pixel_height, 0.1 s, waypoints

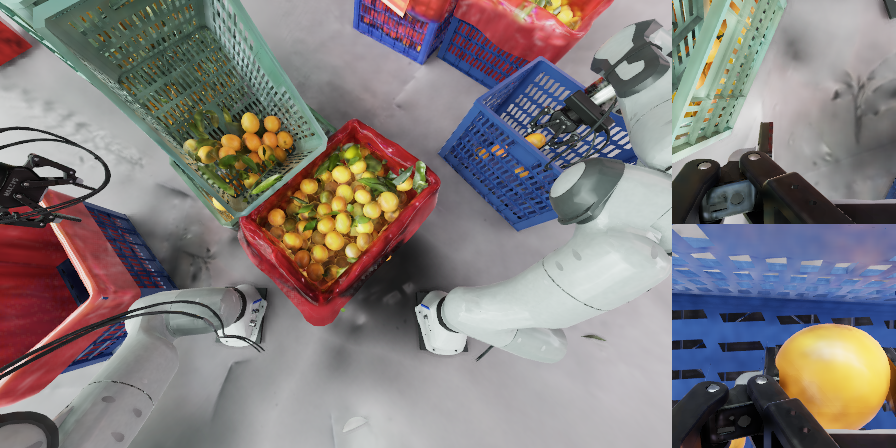R 668 658 487, -32 94 -13, -60 -10 79, 56. L -583 446 185, 32 95 1, -37 14 -92, 70. Camera 915, -2 96 29, 100 2 0

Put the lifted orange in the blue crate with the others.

R522151208500500500461 L070212446502511510500
